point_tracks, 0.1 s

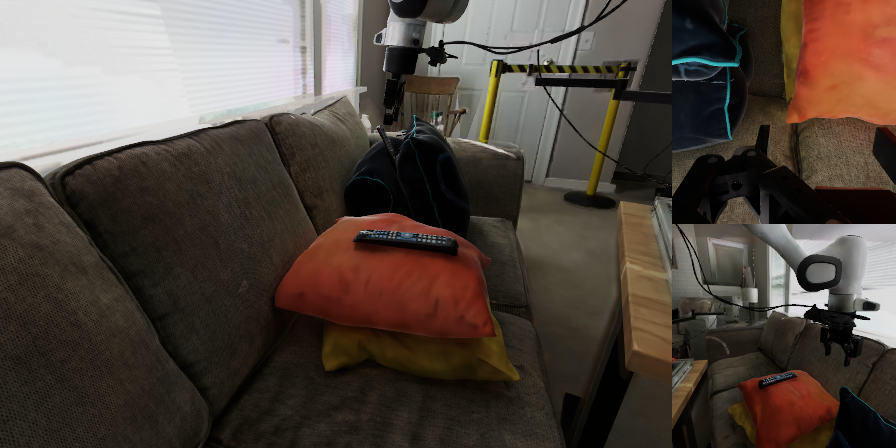R 137 -255 970, -11 92 39, -30 34 -89, 76. Camera 570, 1 -92 -40
0: (399.1, 70.4, 0.924)
1: (394.2, 119.8, 1.013)
2: (387.2, 123.9, 0.927)

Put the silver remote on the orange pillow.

0: (409.6, 64.3, 0.943)
1: (399.0, 112.5, 1.034)
2: (394.7, 116.0, 0.948)
